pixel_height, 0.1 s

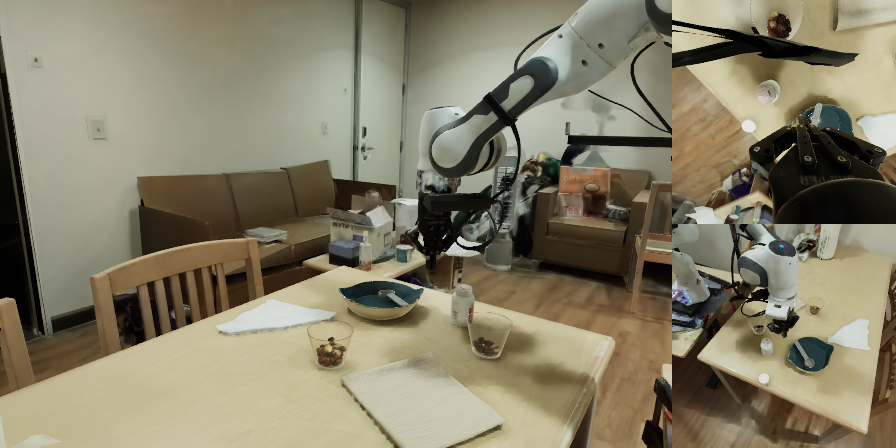R 220 324 988, 0 100 2, -97 0 -26, 3. Camera 459, 0 23 97, 100 -1 0

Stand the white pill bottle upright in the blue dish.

R458266138499500499541
